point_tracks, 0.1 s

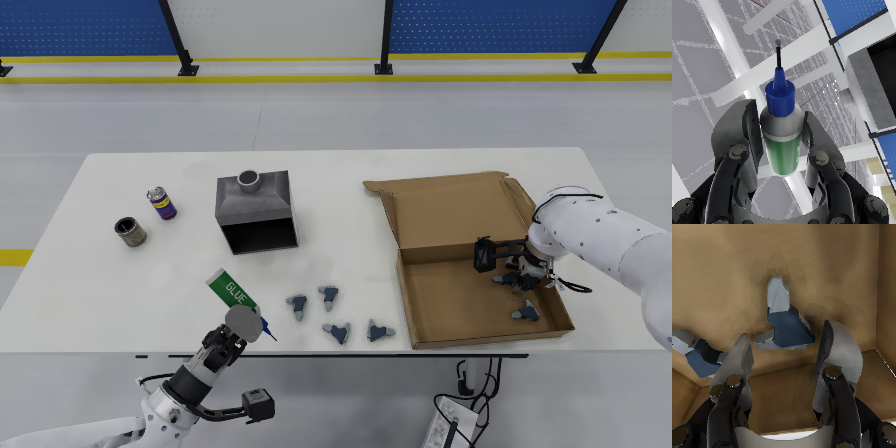R 408 128 832, 2 59 81, 25 -79 56, 55. L -140 143 590, 58 -73 37, -39 15 91, 34. Camera 774, -2 -58 -81
0: (539.2, 252.7, 0.735)
1: (517.1, 295.4, 0.811)
2: (516.3, 266.5, 0.853)
10: (194.6, 379.6, 0.546)
11: (245.7, 312.1, 0.614)
12: (251.5, 314.6, 0.565)

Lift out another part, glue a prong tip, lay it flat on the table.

0: (538.9, 252.6, 0.735)
1: (516.8, 294.7, 0.812)
2: (516.1, 266.9, 0.852)
10: (194.6, 379.5, 0.545)
11: (247.5, 312.8, 0.598)
12: (249.6, 313.7, 0.580)
